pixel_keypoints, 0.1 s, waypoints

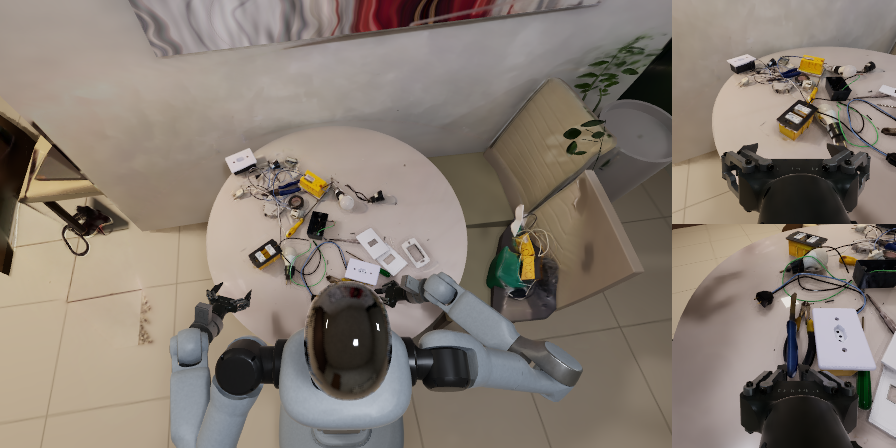R 128 260 1373, -65 20 73, 25 -85 45, 17. L -334 209 1278, 20 -42 88, 97 21 -11, 102. Camera 1378, 0 -46 -89

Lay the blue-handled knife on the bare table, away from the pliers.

R536601471512608475513600470
